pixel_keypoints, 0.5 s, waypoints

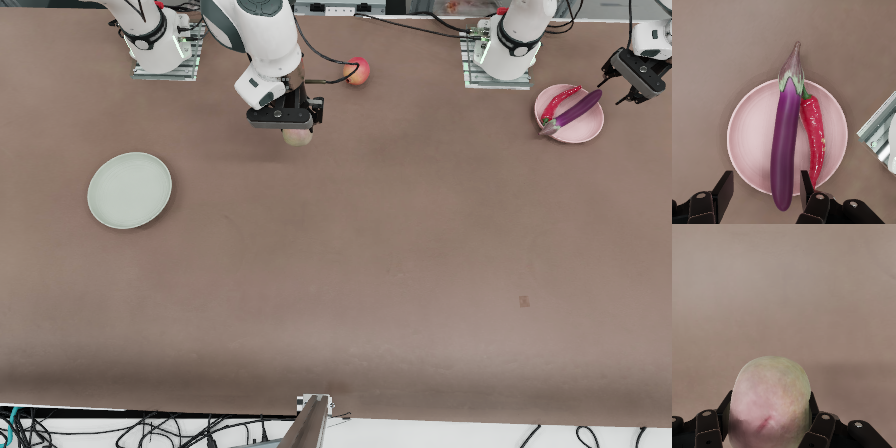R -89 -222 925, 7 34 94, -99 -5 10, 62. L 701 -336 1025, -7 24 97, -63 -77 14, 60. Camera 1034, 0 -32 -95

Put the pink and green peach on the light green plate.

R356344502387390503369390499 L811260500761285501785323500
